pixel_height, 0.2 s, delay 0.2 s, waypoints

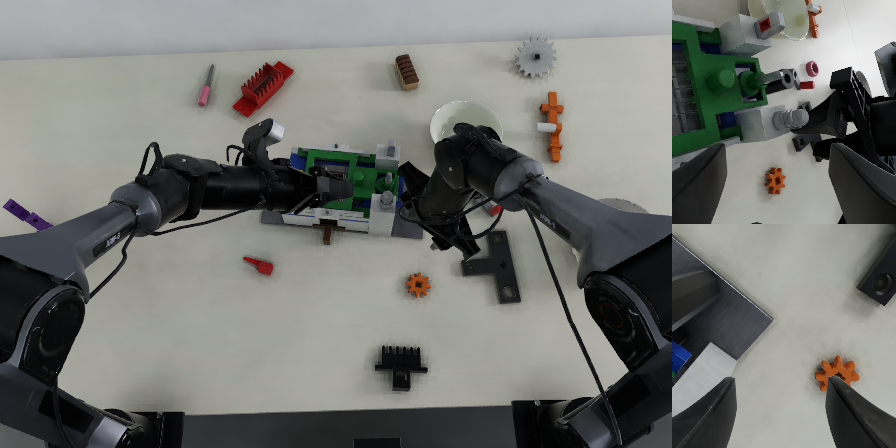R 123 738 310, -8 100 1, 55 5 -83, 52. L -24 667 341, 79 56 24, 61 -74 -29, 60. Camera 830, -2 92 40, 100 2 0

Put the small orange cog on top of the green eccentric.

R423272069517426482506 L331191162500500500499
